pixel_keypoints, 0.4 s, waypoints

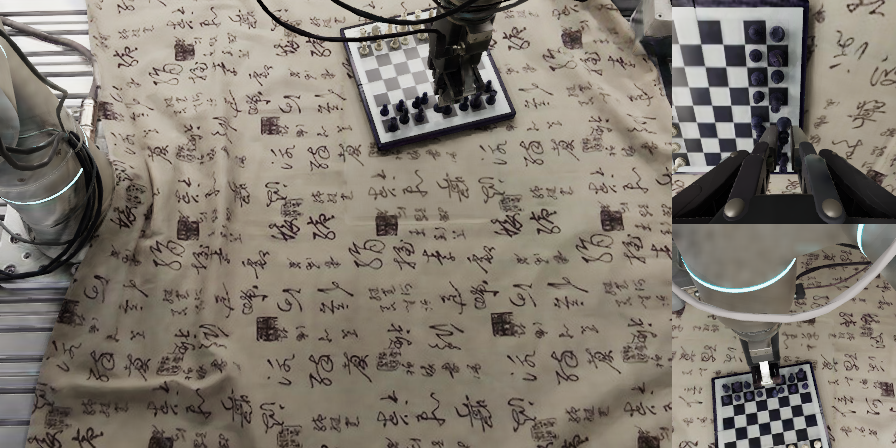R 148 -179 883, 1 37 93, 25 90 -36, 10. Camera 836, -1 -37 -93

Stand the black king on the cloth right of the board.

R598345466584403468589423472
